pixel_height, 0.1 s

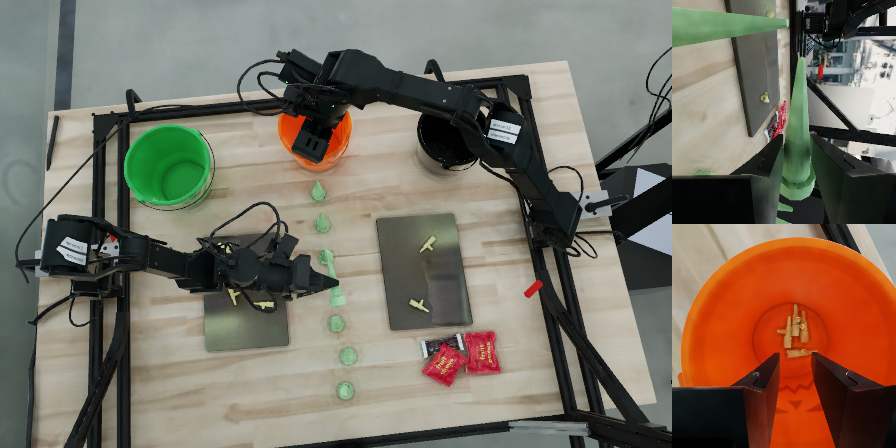R -49 915 445, -27 96 11, 38 0 92, 21. L -20 932 127, 96 26 -6, 26 -97 1, 17. Camera 1035, -1 97 25, 100 1 0

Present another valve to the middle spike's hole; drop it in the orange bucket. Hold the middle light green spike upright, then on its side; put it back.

R318126124501500502501 L331284102498500501483
